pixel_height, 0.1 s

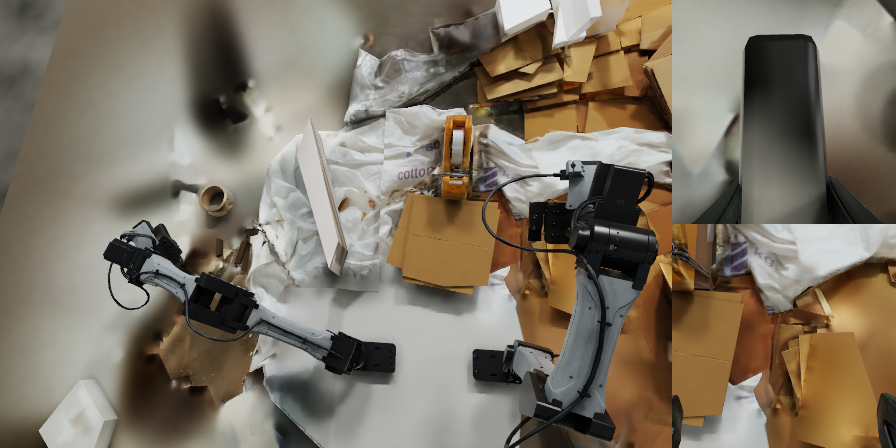R 238 790 244, 3 88 46, 100 0 -7, 98. L -732 1027 301, -32 81 49, 81 -3 58, 39. Camera 1122, -22 93 30, 97 23 0

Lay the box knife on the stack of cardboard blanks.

R566215332500500500500 L160244128503501506461
